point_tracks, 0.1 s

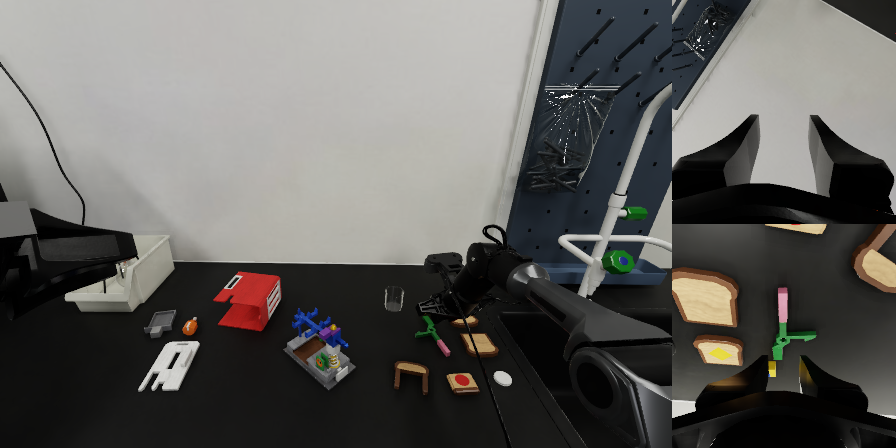R 232 201 694, -10 64 76, -98 7 -19, 30. L -193 27 271, 54 -13 83, -73 43 54, 37. Camera 531, 0 -92 -39
0: (465.7, 289.6, 0.603)
1: (453.4, 315.0, 0.699)
2: (432.5, 318.0, 0.689)
10: (-145.1, 303.1, 0.172)
11: (97.4, 268.0, 0.287)
12: (120.5, 242.8, 0.256)

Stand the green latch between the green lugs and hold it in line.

0: (465.5, 294.6, 0.607)
1: (455.0, 322.4, 0.698)
2: (434.1, 325.5, 0.689)
10: (-116.9, 288.0, 0.184)
11: (106.0, 260.5, 0.298)
12: (128.0, 234.3, 0.267)
